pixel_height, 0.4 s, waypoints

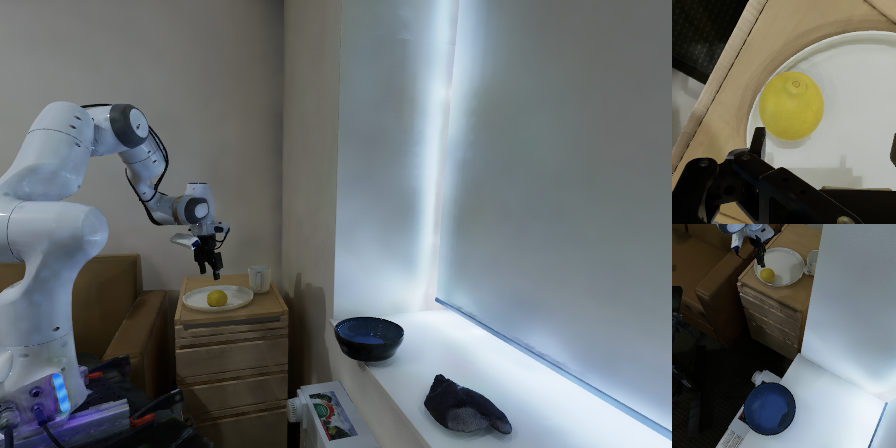R -454 399 1377, 4 99 11, -75 -4 67, 89. Camera 715, 0 14 99, 100 -1 0

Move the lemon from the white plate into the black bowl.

R214280309495502498500
